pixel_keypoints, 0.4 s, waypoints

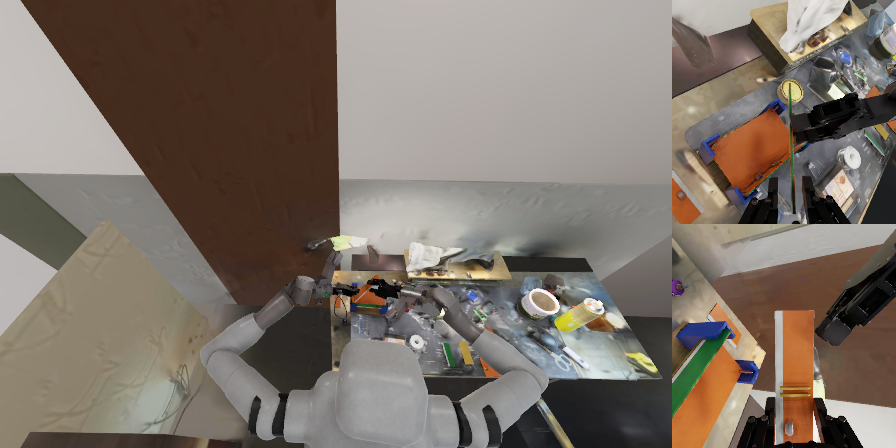R 148 261 1106, -79 -6 62, -28 -85 -44, 35. L 74 264 1067, 74 16 65, 63 17 -76, 22. Camera 1197, -1 -65 -76

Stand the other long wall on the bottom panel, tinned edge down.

R562602500536595493535590507 L504598524530601516521595524
